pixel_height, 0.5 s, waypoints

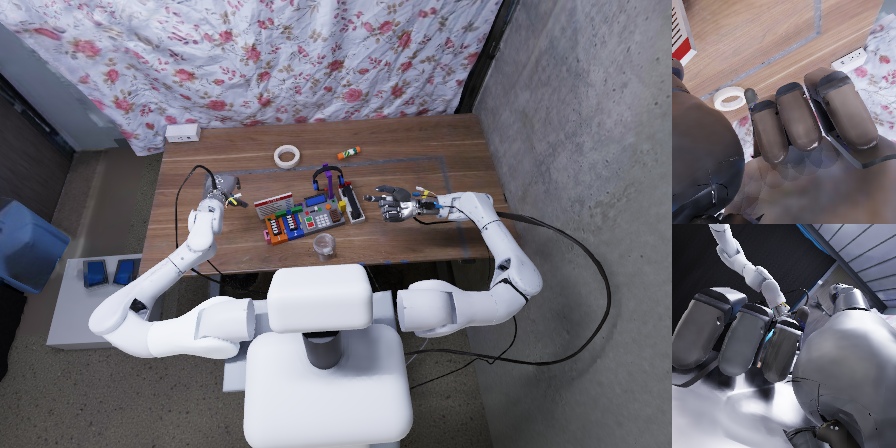R 99 928 597, -67 -72 -19, 70 -69 17, 30, tips -46 -135 236, -45 -174 240, -20 -140 138, -1 -142 133, 16 -149 128. L -359 1096 694, -6 99 11, -44 -12 89, 63, tips -93 126 214, -93 203 219, -43 152 124, -25 150 119, -8 162 112. Camera 1305, -1 88 47, 100 1 0

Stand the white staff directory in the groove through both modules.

R373194377500500500502t500500500i500500500r500500500 L236198213500499500502t500500500i500500500l500500500
